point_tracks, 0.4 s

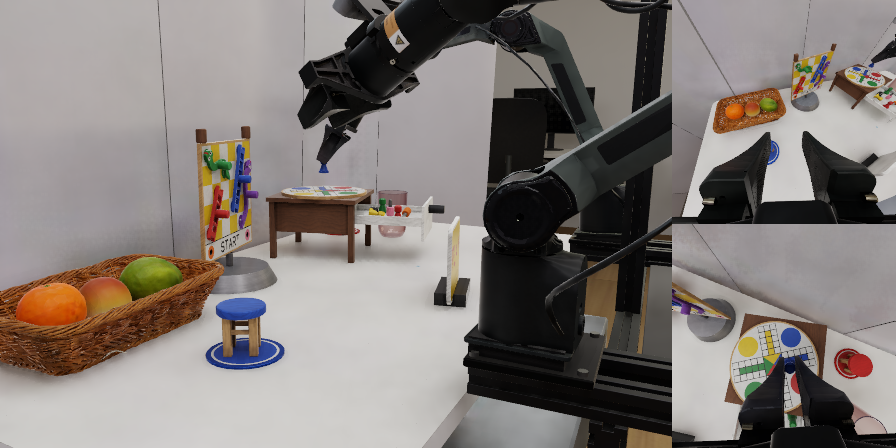R -25 -138 1250, -51 84 18, 5 -17 98, 13. L -15 -122 691, -61 43 66, 68 -13 72, 39. Camera 282, 0 -98 -18
0: (354.0, 103.8, 1.229)
1: (322.9, 156.4, 1.233)
2: (324.1, 155.3, 1.266)
10: (395.7, 48.2, 0.612)
11: (341.0, 114.7, 0.713)
12: (303.8, 114.7, 0.670)

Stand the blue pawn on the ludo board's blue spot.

0: (335.5, 111.1, 1.230)
1: (303.9, 163.0, 1.245)
2: (307.1, 161.9, 1.272)
10: (395.8, 48.2, 0.612)
11: (341.0, 114.6, 0.713)
12: (303.7, 114.6, 0.670)
